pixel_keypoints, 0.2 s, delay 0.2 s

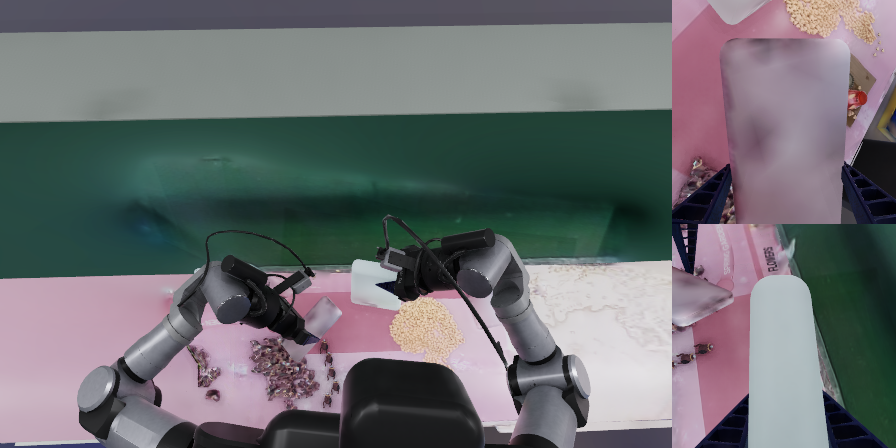R 103 119 1053, -67 15 73, 20 -91 37, 42. L -66 246 1063, 57 40 72, 57 43 -70, 76. Camera 1234, 1 -45 -89

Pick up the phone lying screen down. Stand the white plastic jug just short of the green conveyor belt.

R557568539517590536518566527 L456652464506682458487660453
